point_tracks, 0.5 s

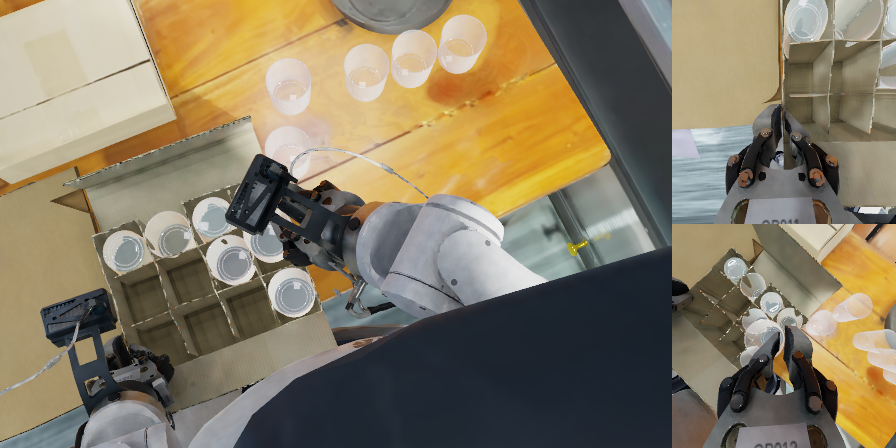R -61 -11 986, -64 -18 75, 44 -88 16, 4. L -226 142 1034, -18 -34 92, 94 -34 6, 2. Camera 1115, 0 -17 -98
0: (351.7, 235.3, 0.896)
1: (272.5, 223.5, 0.984)
2: (282.8, 203.3, 0.987)
10: (129.7, 409.3, 0.923)
11: (141.1, 348.9, 1.034)
12: (122.4, 355.9, 1.033)

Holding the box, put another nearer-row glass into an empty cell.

0: (351.9, 243.7, 0.940)
1: (277.5, 230.3, 1.029)
2: (285.7, 214.3, 1.032)
10: (129.9, 409.4, 0.923)
11: (140.5, 349.3, 1.034)
12: (123.3, 355.6, 1.033)
